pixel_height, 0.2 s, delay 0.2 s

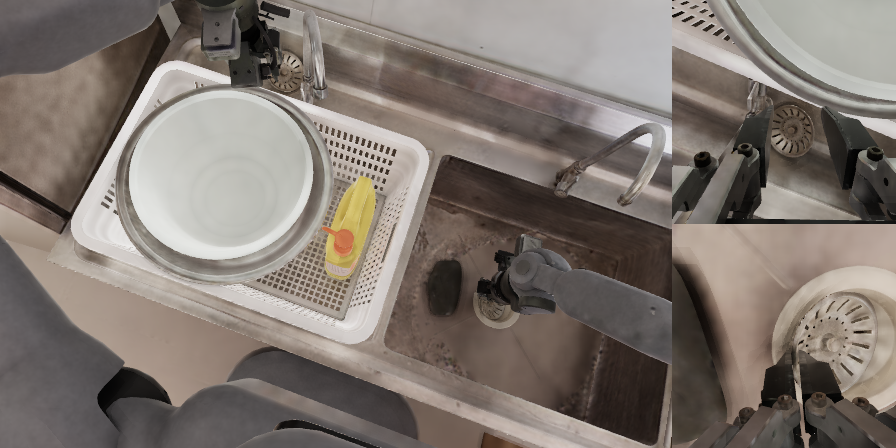R 372 1061 138, 0 100 1, 97 0 -24, 7. L -95 688 458, 13 99 10, -99 13 -2, 33. Camera 1078, 3 96 28, 100 -3 0

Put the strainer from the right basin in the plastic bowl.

R485298032499500500493 L263069360501497498499
